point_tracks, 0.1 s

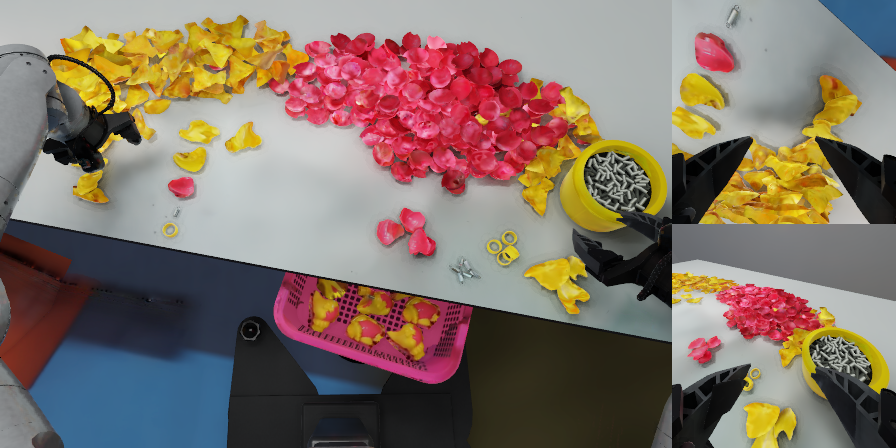R 409 8 736, -32 -53 78, 93 -34 14, 79. L -414 -138 885, -2 16 99, -93 37 -7, 78. Camera 853, -1 -32 -95
0: (669.2, 277.7, 0.642)
1: (574.3, 240.4, 0.729)
2: (628.8, 218.3, 0.743)
10: (78.8, 125.9, 0.766)
11: (86.6, 158.6, 0.881)
12: (137.5, 139.9, 0.888)

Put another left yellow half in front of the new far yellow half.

10: (51.2, 135.8, 0.763)
11: (61.2, 160.2, 0.880)
12: (115.1, 151.8, 0.884)
